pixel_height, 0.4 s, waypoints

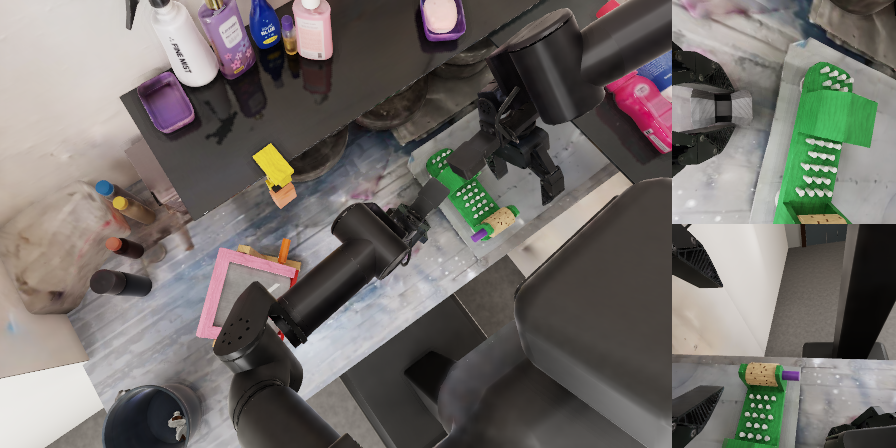R 369 722 225, 44 80 -41, -46 59 67, 103. L 194 934 227, 33 87 37, 75 0 -66, 40. Camera 950, 0 98 22, 100 0 0

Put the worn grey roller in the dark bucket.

R525193229500500500500 L416216029500500500460
